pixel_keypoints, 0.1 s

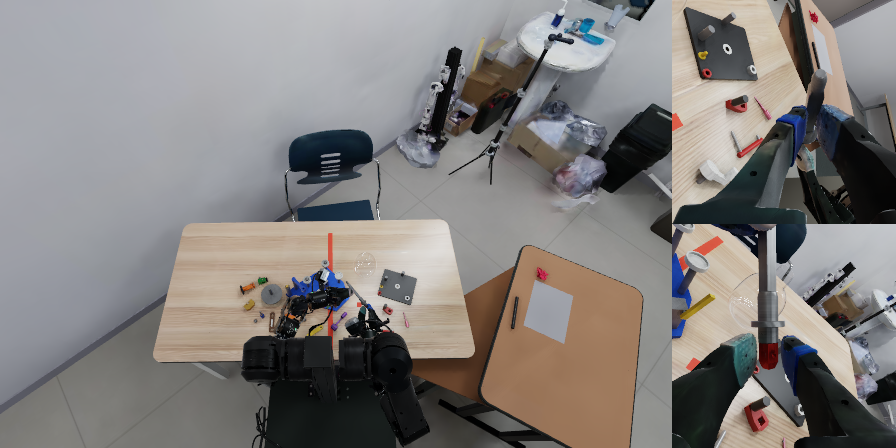R 103 286 1216, -5 -75 66, 73 -48 -48, 15. L 54 231 1209, 92 -16 37, 36 -10 -93, 8. Camera 1359, -1 -53 -85

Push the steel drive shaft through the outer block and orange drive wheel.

R534675498525629502535620496 L483612500516600504514599496
